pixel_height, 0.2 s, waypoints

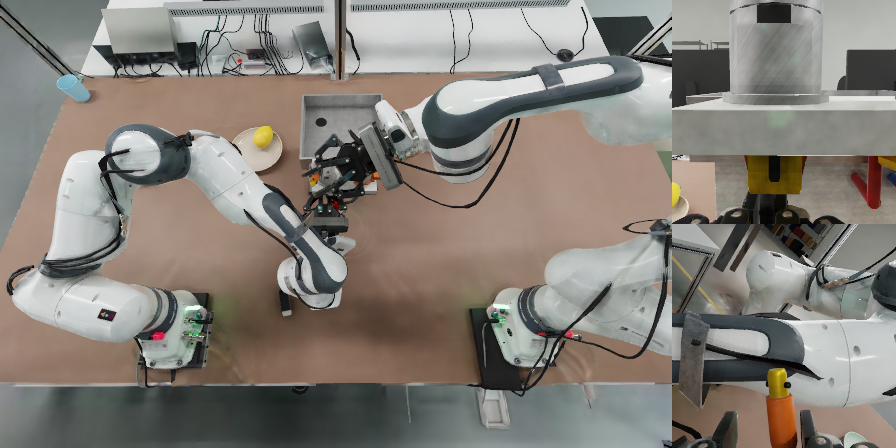R -53 529 292, -88 36 -29, -46 -62 64, 42. L -37 748 401, -2 -2 100, 100 0 2, 9. Camera 937, -1 94 35, 100 1 0

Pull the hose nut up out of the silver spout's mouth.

R310179418499499502501 L326186188501499500492
